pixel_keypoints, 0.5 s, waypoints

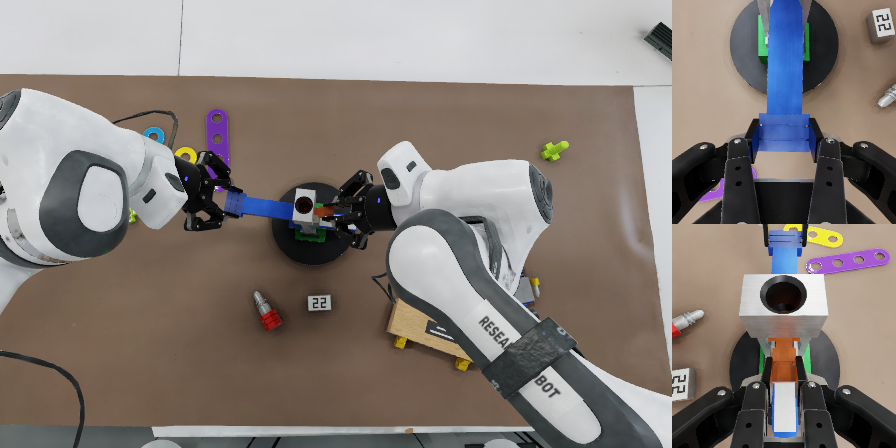R -10 -20 614, -68 4 73, 11 -98 16, 21. L -194 -40 633, 40 19 89, -12 98 -16, 47. Camera 765, 2 -16 -99

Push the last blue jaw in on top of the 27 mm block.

R545476500494492503495476497 L359444503407480508409460498
